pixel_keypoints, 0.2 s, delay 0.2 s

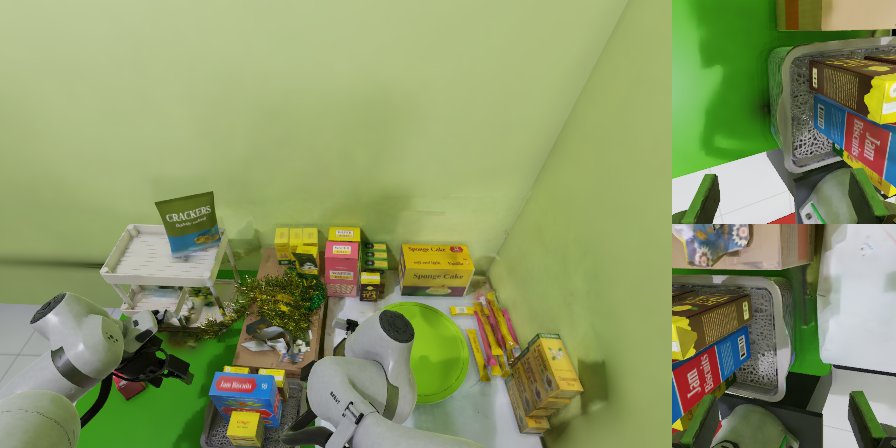R -28 391 833, -39 63 67, 92 32 23, 91. L -382 378 840, 37 67 64, 93 -22 -31, 90. Camera 1073, 1 -70 -71

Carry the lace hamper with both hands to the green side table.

R509720498467739499510753498 L305704497361733496323739499
